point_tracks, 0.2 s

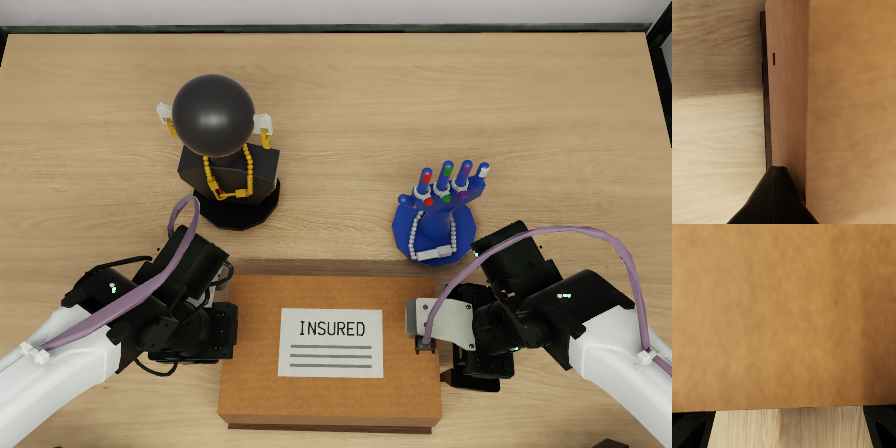R 141 155 792, -43 35 84, 2 -92 39, 78. L -148 152 795, 25 32 91, 97 -8 -24, 0. Camera 871, 1 -40 -92
0: (507.2, 324.9, 0.692)
1: (447.6, 383.7, 0.773)
2: (443.9, 307.2, 0.812)
10: (175.8, 325.9, 0.686)
11: (228.7, 341.8, 0.793)
12: (214.4, 342.3, 0.798)

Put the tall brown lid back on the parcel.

0: (500.6, 329.5, 0.693)
1: (431.2, 385.4, 0.768)
2: (429.1, 307.7, 0.806)
10: (190.1, 321.1, 0.686)
11: (252.2, 331.7, 0.789)
12: (238.7, 331.7, 0.796)
